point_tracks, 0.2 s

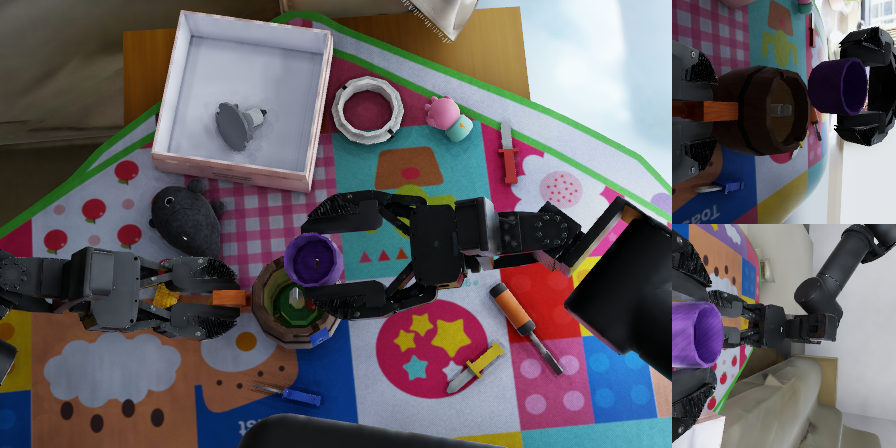R -29 39 968, -97 11 20, -7 -98 18, 56. L -124 87 1057, 88 11 46, 1 97 -24, 16. Camera 1115, 0 -23 -97
0: (422.5, 249.7, 0.944)
1: (310.8, 297.4, 0.961)
2: (306.2, 225.7, 0.975)
10: (124.2, 293.0, 1.002)
11: (227.5, 316.3, 1.053)
12: (228.2, 285.0, 1.061)

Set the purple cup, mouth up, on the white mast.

0: (416.0, 263.1, 0.955)
1: (302.0, 286.9, 0.967)
2: (300.9, 253.7, 0.974)
10: (124.2, 293.0, 1.002)
11: (227.7, 309.3, 1.055)
12: (228.0, 291.9, 1.059)
